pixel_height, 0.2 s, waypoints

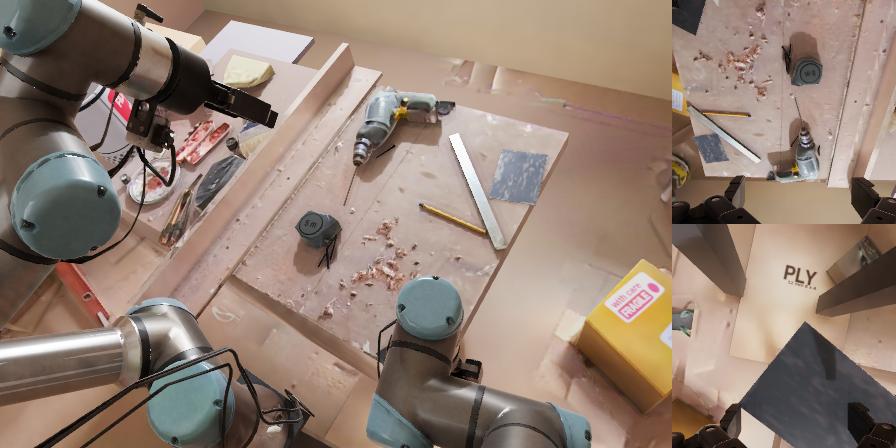R -63 831 234, -9 100 4, -92 -10 37, 87. L -249 434 506, 26 88 40, -83 0 55, 87. Camera 846, -23 81 55, 96 27 0

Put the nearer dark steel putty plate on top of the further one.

R439374015501499503499
